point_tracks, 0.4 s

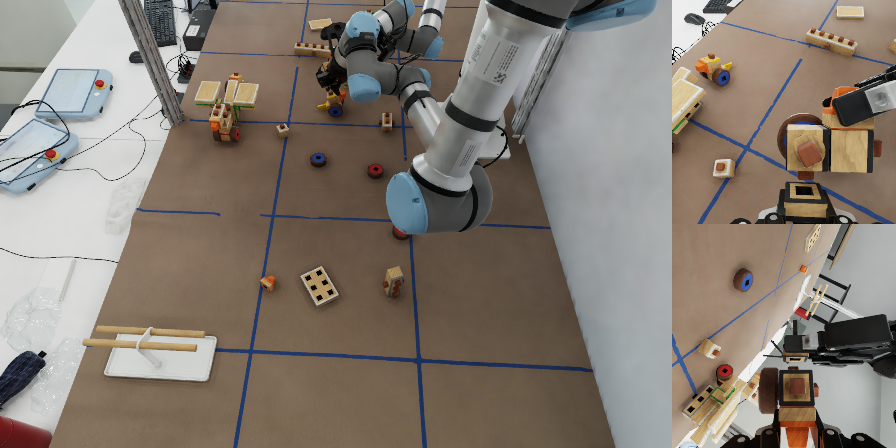R -6 -509 1302, -74 62 -25, 23 -11 -97, 31. L -10 -420 1290, -23 13 96, 92 -28 26, 32. Camera 1007, 0 -58 -82
0: (362.5, 37.5, 1.332)
1: (332.2, 61.7, 1.327)
2: (335.9, 53.6, 1.278)
10: (342.4, 66.4, 1.175)
11: (340.4, 83.9, 1.297)
12: (324.7, 87.2, 1.284)

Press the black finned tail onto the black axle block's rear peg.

0: (362.5, 37.6, 1.332)
1: (333.3, 59.4, 1.312)
2: (334.7, 56.2, 1.293)
10: (341.9, 65.4, 1.177)
11: (335.1, 83.9, 1.295)
12: (329.0, 85.2, 1.290)
